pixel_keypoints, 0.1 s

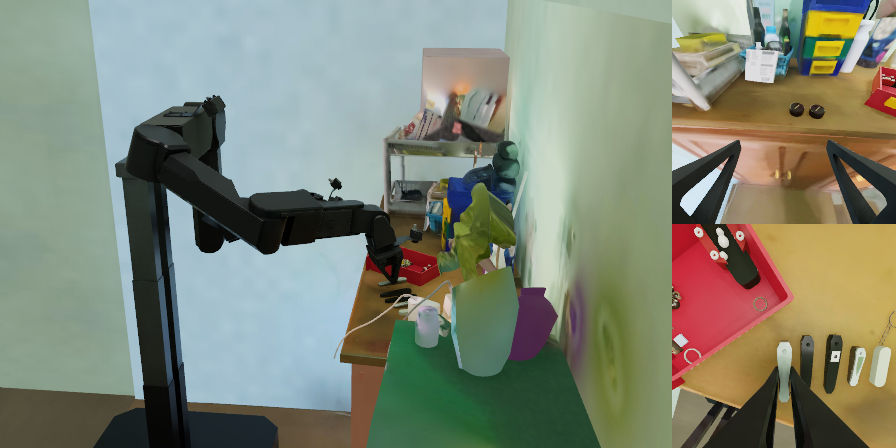R 143 138 1742, 28 88 38, 28 30 -91, 13. L 51 -13 2133, 93 36 4, -8 32 -94, 99. Camera 761, 0 -94 -34

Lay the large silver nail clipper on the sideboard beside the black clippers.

R544527505554587501556591508 L481473500
